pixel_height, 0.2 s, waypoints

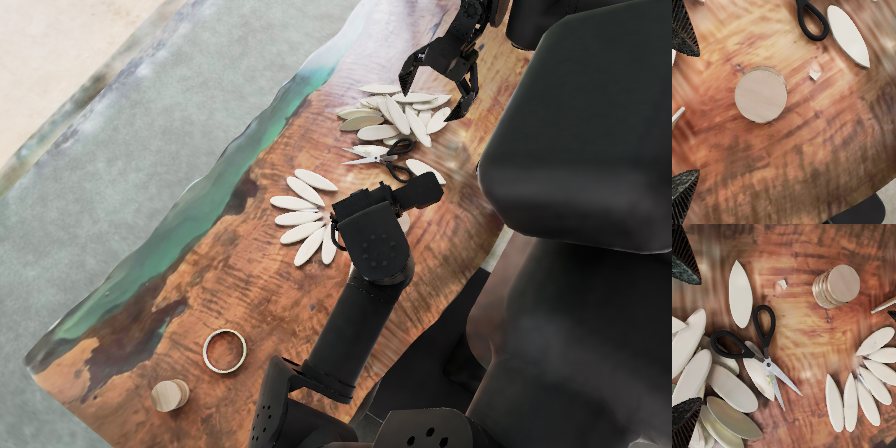R 181 860 481, -26 91 -34, -80 0 60, 95. L 86 895 227, 18 98 9, 39 1 -92, 95. Camera 985, 0 96 27, 100 0 0

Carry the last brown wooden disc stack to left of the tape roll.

R422115125500500500500 L398222089498515501500
